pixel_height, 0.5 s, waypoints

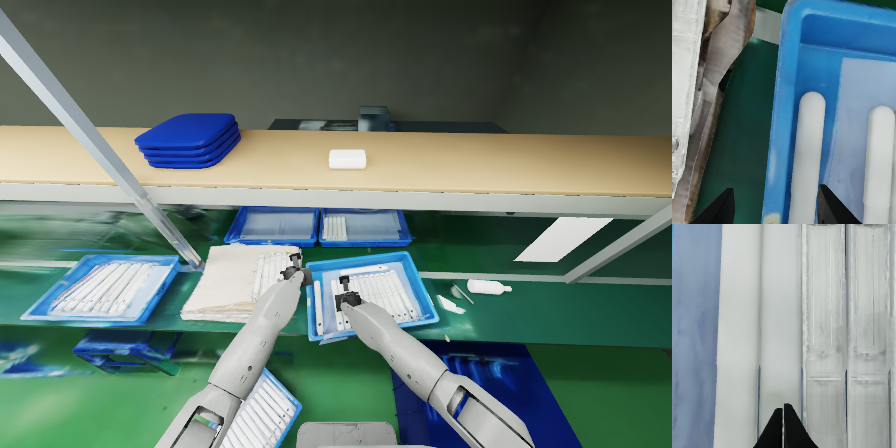R 45 893 417, -9 86 50, 99 0 17, 1. L -140 792 461, 2 87 49, 97 -14 21, 39. Base. Camera 981, 0 70 71, 100 0 0

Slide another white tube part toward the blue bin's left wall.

R341300074499501500501 L300282195505499495501 B500500500
